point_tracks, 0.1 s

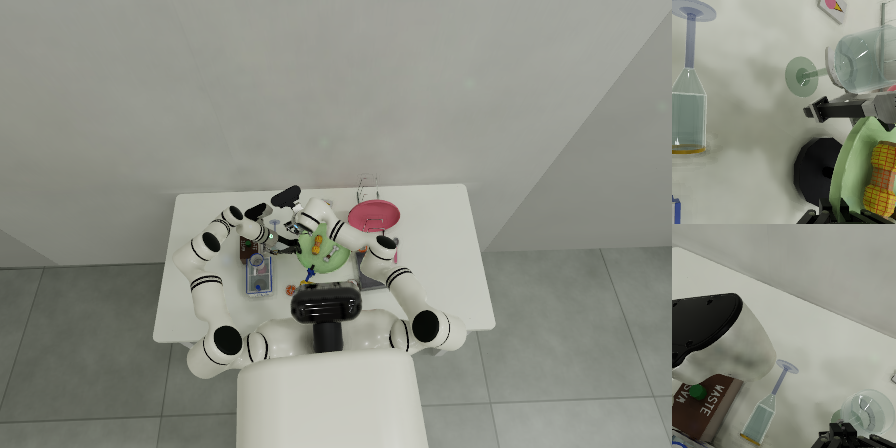R -144 -7 1420, -24 4 97, 84 -48 23, 3. L -135 96 1444, 56 34 76, 83 -33 -46, 6. Camera 1438, -1 -46 -89
0: (299.8, 220.3, 1.304)
1: (291.6, 223.7, 1.418)
2: (297.5, 220.4, 1.423)
10: (275.0, 240.7, 1.353)
11: (300.6, 250.0, 1.438)
12: (294.9, 252.1, 1.450)

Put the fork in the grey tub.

0: (299.4, 216.2, 1.281)
1: (291.7, 219.7, 1.395)
2: (296.7, 216.9, 1.400)
10: (275.0, 240.7, 1.353)
11: (299.9, 250.2, 1.440)
12: (295.5, 251.9, 1.449)
